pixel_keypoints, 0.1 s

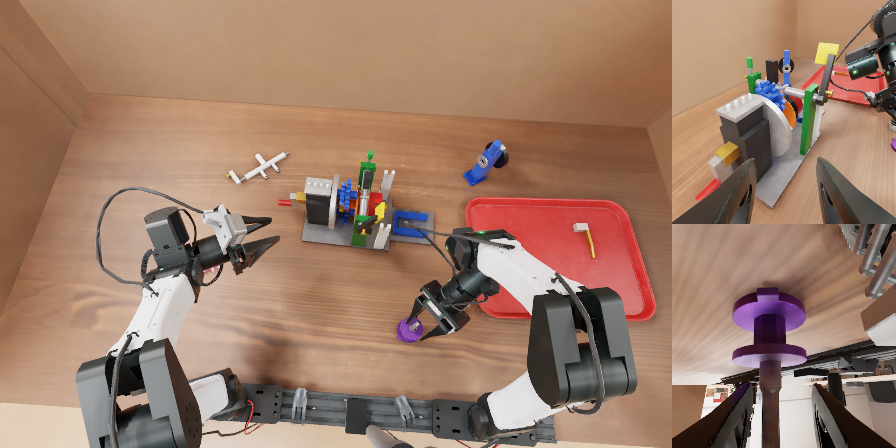R 169 214 787, -56 69 46, 59 72 -36, 39. L -128 13 741, 89 -34 31, 44 82 -37, 41. Camera 868, 2 -40 -92

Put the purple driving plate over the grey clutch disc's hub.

R621601495569632496589671496 L374543500441532498428489501
